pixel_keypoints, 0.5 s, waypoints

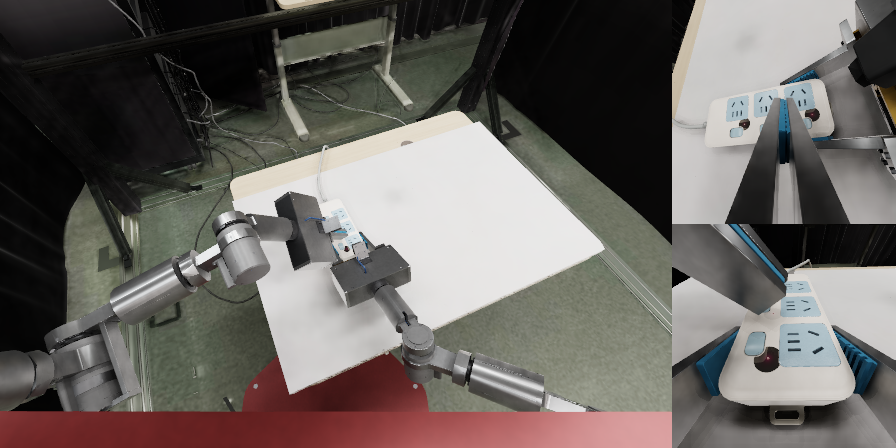R 27 47 763, -36 -47 81, 92 -33 21, 69. L 10 23 725, 56 7 82, 31 90 -29, 0. Base. Camera 687, 0 -53 -85

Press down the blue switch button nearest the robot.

R533574500497537502525522498 L472521516507532511504520511 B500500500
